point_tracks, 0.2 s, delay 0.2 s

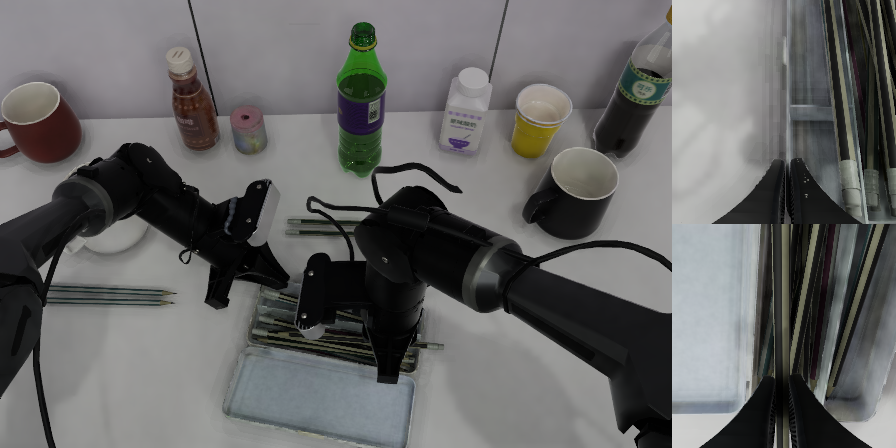R 54 126 692, -1 56 83, 10 -83 55, 6. L -72 67 774, 66 53 54, -20 81 -55, 2. Camera 713, -1 -55 -84
0: (394.1, 287.3, 0.592)
1: (384.4, 350.0, 0.685)
2: (385.7, 328.1, 0.699)
10: (202.1, 227.5, 0.710)
11: (275.2, 286.5, 0.768)
12: (279.7, 271.1, 0.780)

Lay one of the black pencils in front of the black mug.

0: (456.9, 275.0, 0.602)
1: (438.1, 325.6, 0.703)
2: (438.2, 308.7, 0.713)
10: (202.2, 227.5, 0.710)
11: (275.4, 285.8, 0.769)
12: (279.5, 271.8, 0.780)
